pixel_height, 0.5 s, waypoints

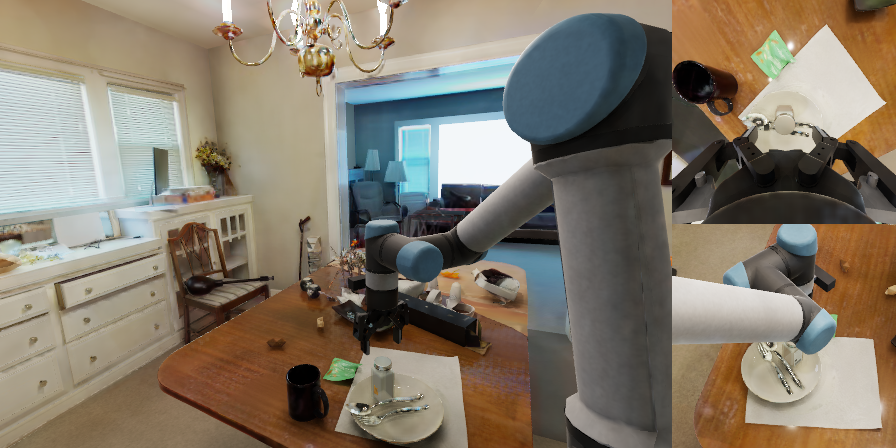R 99 439 714, 0 100 1, 88 0 48, 85. Camera 595, 0 19 98, 100 3 0

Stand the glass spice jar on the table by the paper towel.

R383371087500500500500
